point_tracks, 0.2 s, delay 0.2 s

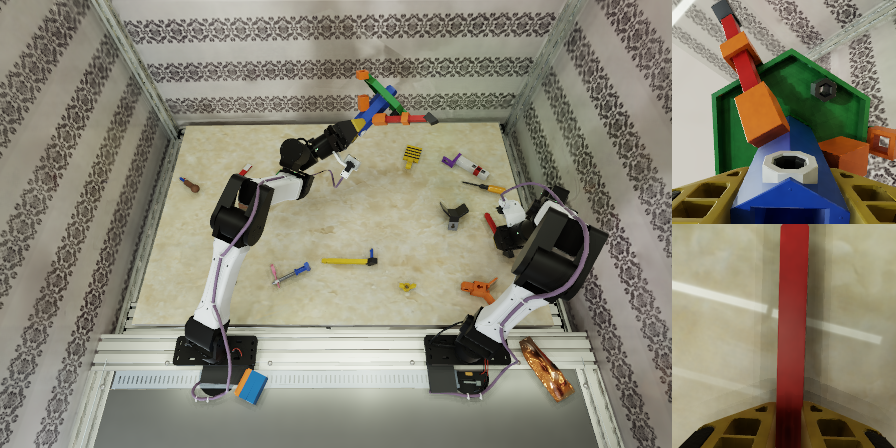R 468 50 1033, -6 26 96, 98 -18 11, 12. L 59 -253 929, 85 -48 -22, 12 -22 97, 38. Camera 966, -2 -49 -87
0: (527.8, 232.0, 0.917)
1: (498.4, 243.1, 1.031)
2: (509.0, 241.0, 1.035)
10: (319.3, 148.3, 0.955)
11: (360.2, 123.7, 0.957)
12: (358.8, 122.7, 0.901)

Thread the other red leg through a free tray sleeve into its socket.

0: (532.2, 227.9, 0.900)
1: (504.0, 238.4, 1.015)
2: (510.8, 237.1, 1.017)
10: (319.3, 148.3, 0.955)
11: (359.8, 123.4, 0.939)
12: (359.3, 123.1, 0.919)
